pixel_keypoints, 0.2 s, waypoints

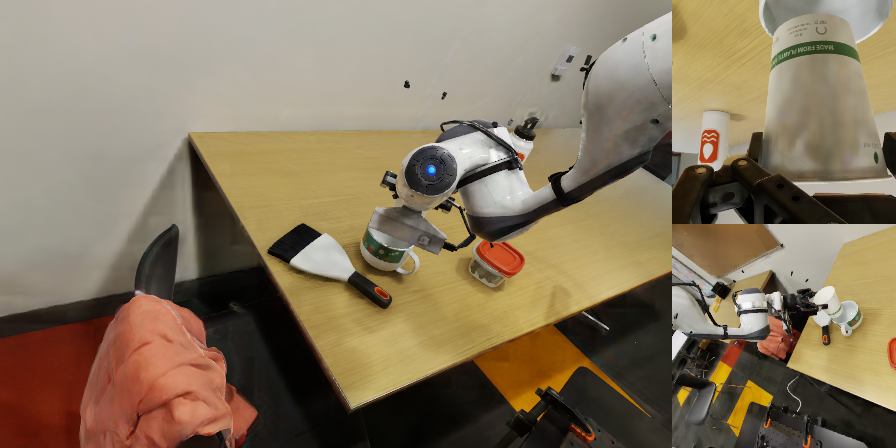R 165 -58 966, 10 5 99, -91 -40 11, 82. Camera 683, 28 -76 -58

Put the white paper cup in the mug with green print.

R577448523593470522552443518
